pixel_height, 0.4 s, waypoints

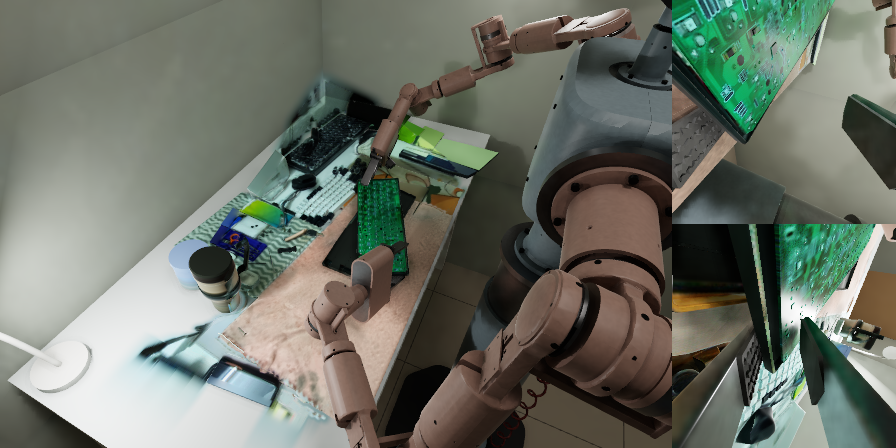R 92 782 1005, -43 56 -71, -11 -81 -58, 24. L 158 768 672, 58 31 75, 4 -93 35, 82. Camera 822, 0 69 72, 100 0 0

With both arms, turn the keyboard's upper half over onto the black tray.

R366182041500500503495 L400259060503499500499
